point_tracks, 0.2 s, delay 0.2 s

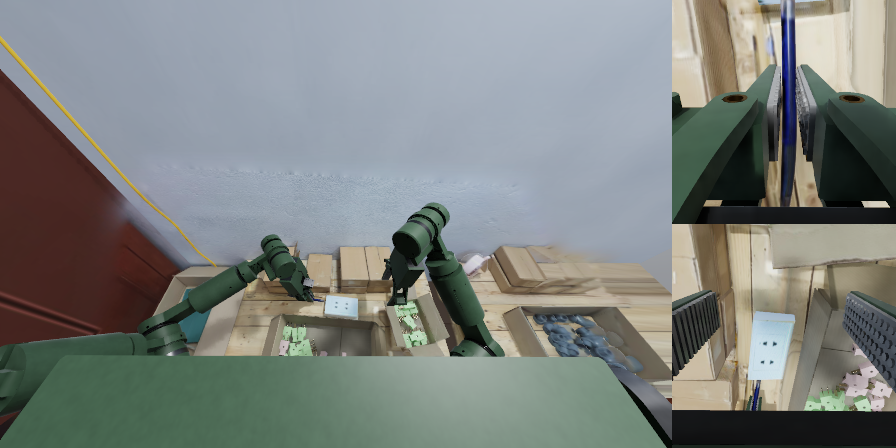R 166 214 677, -9 67 74, 5 74 -67, 77. L -100 285 821, 22 67 71, -16 74 -65, 9. Base. Camera 850, 0 -66 -75
0: (399.5, 272.3, 0.588)
1: (384.9, 277.3, 0.709)
2: (391.3, 306.3, 0.645)
10: (299.5, 283.0, 0.736)
11: (309.2, 301.3, 0.812)
12: (310.9, 294.1, 0.831)
base: (0.000, 0.000, 0.000)

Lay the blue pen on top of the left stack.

0: (399.5, 272.3, 0.588)
1: (384.8, 277.0, 0.710)
2: (391.5, 306.7, 0.644)
10: (304.0, 270.3, 0.670)
11: (316.2, 288.9, 0.751)
12: (316.4, 282.5, 0.767)
